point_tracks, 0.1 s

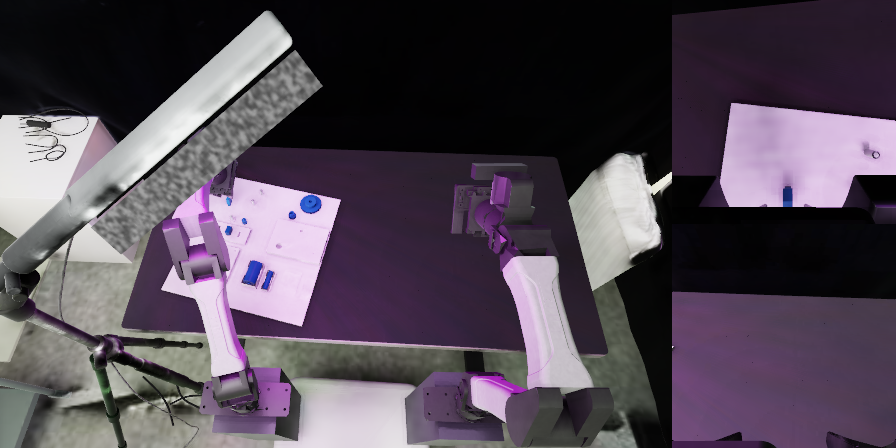R 295 -8 873, 2 -33 94, 100 0 -2, 73. L -312 -80 1143, 6 7 100, 99 13 -7, 31. Camera 998, -2 -50 -87
0: (492.3, 240.6, 0.760)
1: (451.2, 220.2, 0.874)
2: (494.6, 220.1, 0.873)
10: (209.7, 188.8, 1.024)
11: (234.3, 196.7, 1.141)
12: (216.8, 194.5, 1.145)

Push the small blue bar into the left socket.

10: (211.3, 191.5, 1.035)
11: (235.7, 199.4, 1.152)
12: (218.2, 197.4, 1.156)
